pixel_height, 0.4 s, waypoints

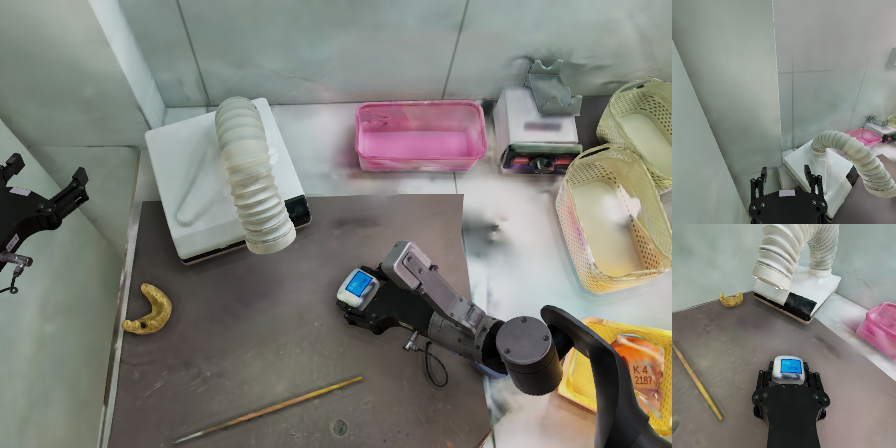R 33 770 268, -72 50 48, 56 0 83, 54. L -324 558 332, 22 27 94, 97 2 -23, 71. Camera 790, 0 90 43, 100 0 0

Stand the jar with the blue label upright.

R361290029504488489459
